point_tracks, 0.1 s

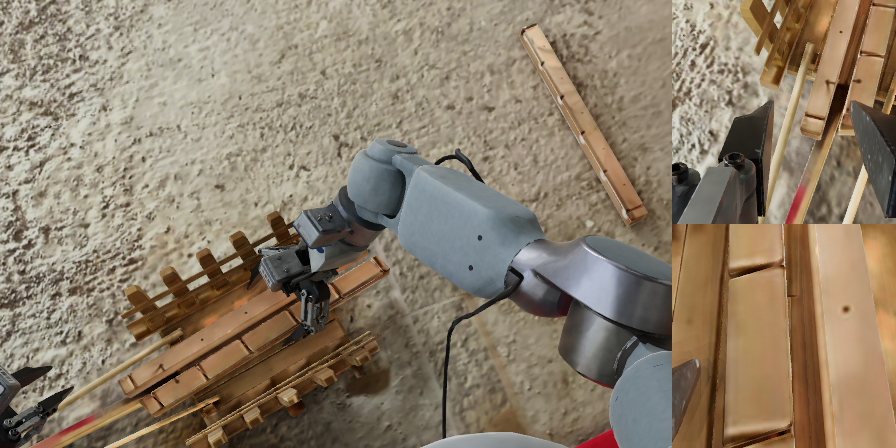R -98 131 1180, -54 62 57, -54 -78 33, 97. L -326 183 970, 43 -22 88, 76 61 -22, 35. Camera 1195, 0 -40 -92
0: (311.2, 266.8, 1.112)
1: (287.9, 351.1, 1.161)
2: (245.8, 283.7, 1.200)
10: (-28.4, 426.5, 0.865)
11: (71.9, 397.2, 0.964)
12: (39.2, 366.2, 0.976)

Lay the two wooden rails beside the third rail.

0: (309.4, 269.2, 1.114)
1: (278.4, 341.1, 1.170)
2: (251.3, 296.8, 1.195)
10: (-28.2, 426.5, 0.865)
11: (71.9, 397.1, 0.964)
12: (39.5, 366.4, 0.976)
